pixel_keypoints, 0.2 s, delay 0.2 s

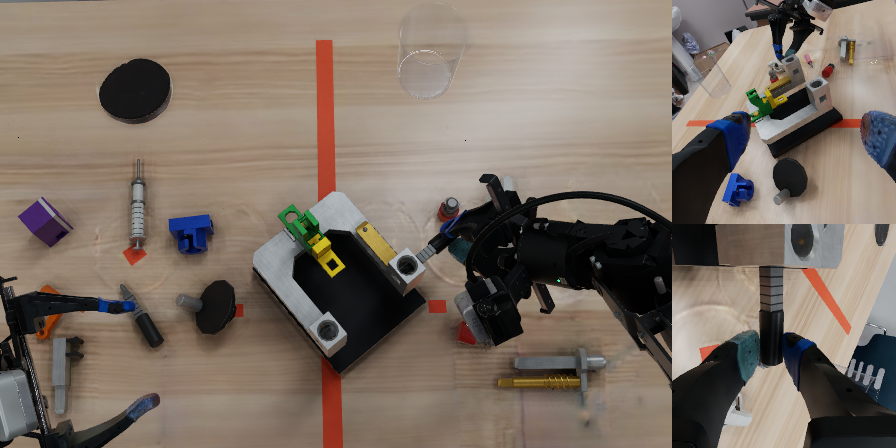R 114 13 768, -66 -11 74, -45 -74 -50, 15. L -156 103 617, 94 -24 24, 25 97 1, 69. Camera 816, 0 -30 -95

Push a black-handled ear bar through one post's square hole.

R704562495603550488595528498 L152758500321776500292608500
